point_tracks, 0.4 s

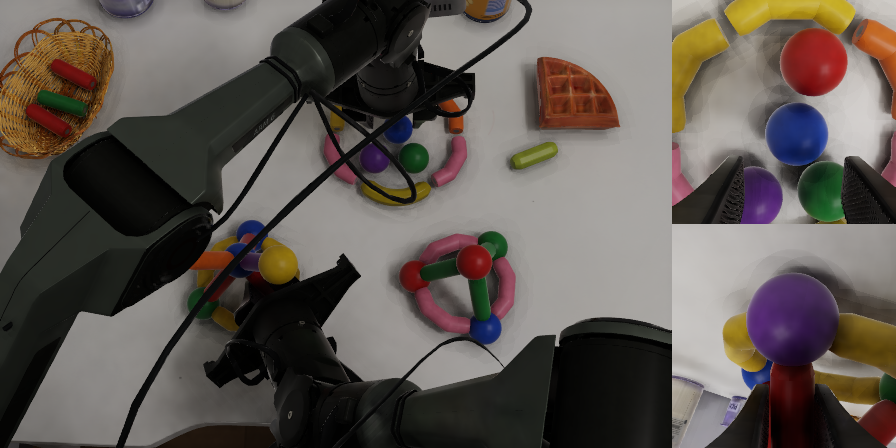R -69 61 786, -29 -40 87, -77 63 3, 17. L 60 -115 838, 11 25 96, 99 0 -12, 42. Camera 805, -1 -36 -93
0: (295.9, 350.3, 0.681)
1: (280.6, 273.4, 0.785)
2: (251.8, 297.0, 0.786)
10: (386.6, 65.1, 0.723)
11: (422.0, 114.4, 0.835)
12: (363.4, 115.4, 0.842)

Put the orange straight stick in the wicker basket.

0: (297.5, 348.9, 0.683)
1: (277.6, 276.4, 0.787)
2: (258.5, 292.0, 0.788)
10: (340.3, 65.3, 0.670)
11: (380.5, 133.1, 0.779)
12: (316.4, 118.7, 0.788)
